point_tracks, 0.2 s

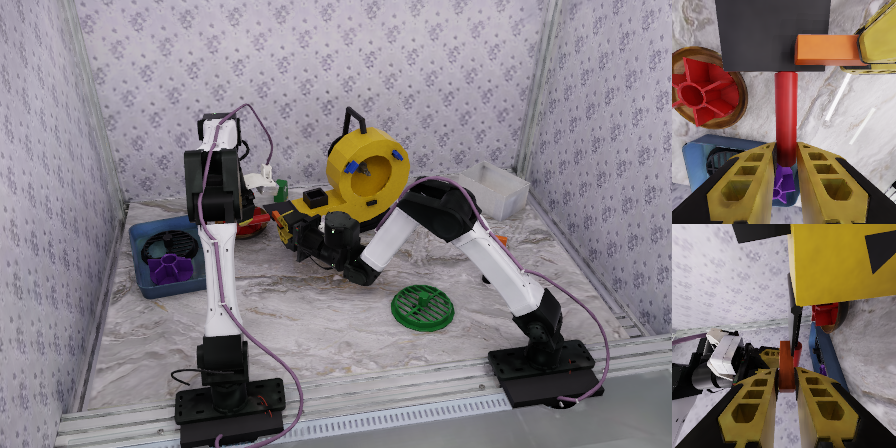R -126 -3 1394, -74 -42 52, -10 84 54, 14. L -219 -9 1398, 12 79 61, 46 50 -74, 18. Camera 941, 0 -81 -58
0: (319.5, 245.2, 1.331)
1: (282.0, 216.4, 1.385)
2: (281.3, 228.6, 1.403)
10: (230.0, 177.2, 1.325)
11: (244.6, 224.2, 1.384)
12: (239.0, 216.2, 1.412)

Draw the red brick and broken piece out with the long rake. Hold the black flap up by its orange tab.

0: (319.5, 245.1, 1.331)
1: (281.9, 218.8, 1.388)
2: (281.5, 226.1, 1.399)
10: (238.9, 180.4, 1.346)
11: (254.3, 224.2, 1.411)
12: (251.3, 220.2, 1.426)
